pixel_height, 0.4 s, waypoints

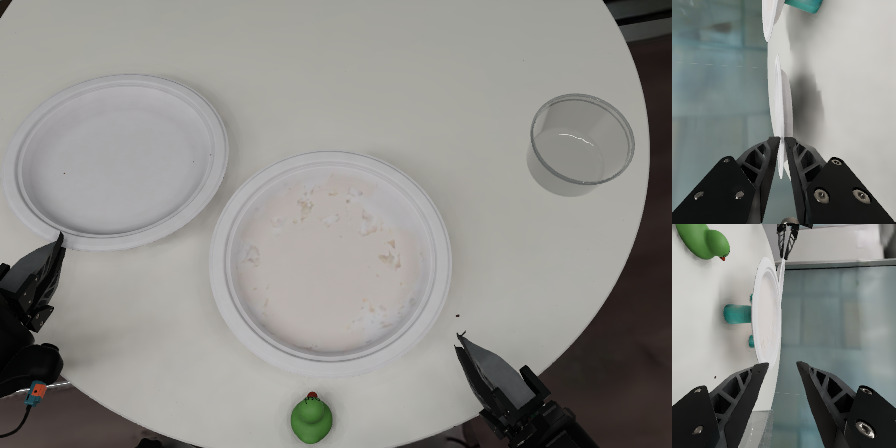R 123 626 123, -57 13 81, -9 -99 10, 31. L -301 669 240, 30 25 92, -8 97 -24, 3. Camera 750, 0 93 37, 100 0 0

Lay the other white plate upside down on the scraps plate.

R464348124500500500501 L043238117511499496497
